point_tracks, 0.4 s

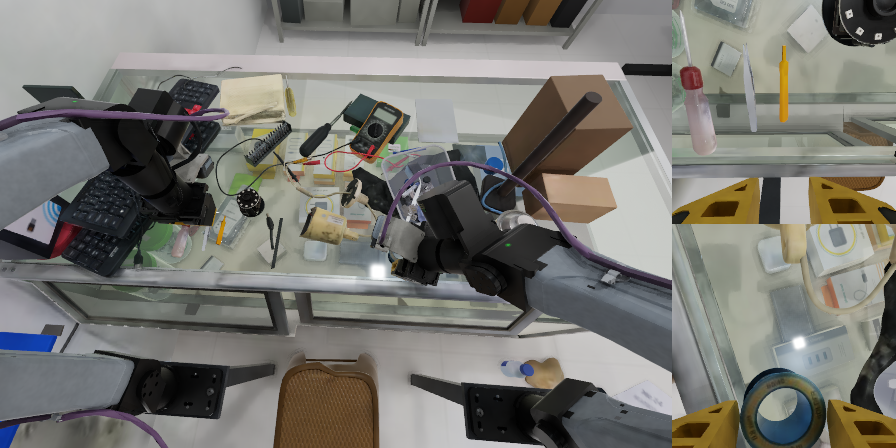R 123 54 546, -34 8 94, 35 -92 20, 40. L -254 -9 534, 1 39 92, 100 4 -3, 20. Camera 585, -2 -42 -91
0: (445.8, 254.0, 0.434)
1: (396.6, 268.0, 0.540)
2: (406.2, 237.9, 0.552)
10: (160.9, 185.9, 0.423)
11: (208.7, 219.8, 0.533)
12: (187.2, 218.8, 0.534)

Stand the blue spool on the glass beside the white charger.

0: (439.2, 260.5, 0.463)
1: (394.2, 271.9, 0.570)
2: (402.8, 245.0, 0.581)
10: (160.9, 186.0, 0.423)
11: (208.9, 219.9, 0.533)
12: (186.9, 219.0, 0.534)
